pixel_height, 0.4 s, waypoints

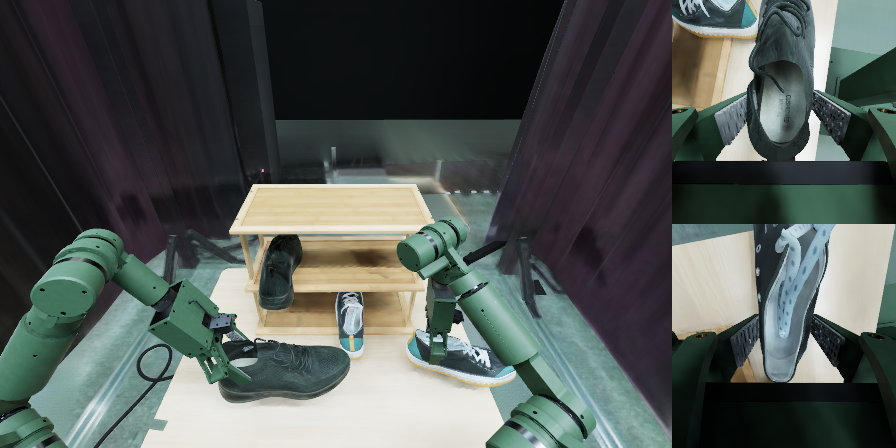R 233 648 413, 8 100 -3, -15 -1 -99, 60. L -183 565 328, 43 90 4, 16 -3 -99, 65. Base. Camera 750, 0 56 83, 100 0 0

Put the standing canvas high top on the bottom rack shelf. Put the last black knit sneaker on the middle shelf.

R424356114500446498459 L254343236500466501460 B500500500
